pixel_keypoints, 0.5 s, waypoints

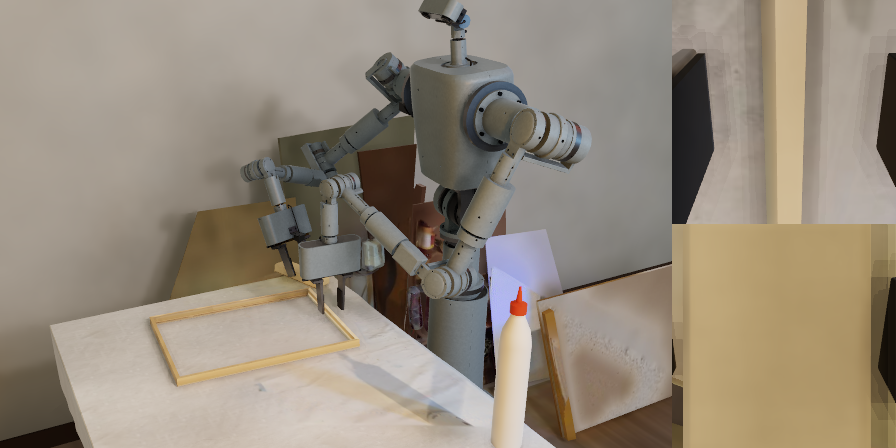R -103 128 2131, 30 95 4, -70 25 -67, 60. L -13 206 1887, 1 94 33, 92 -15 37, 46. Camera 875, 0 -94 -34

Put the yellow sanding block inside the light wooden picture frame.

R451507500468565492461569508 L493540492504604492482609493
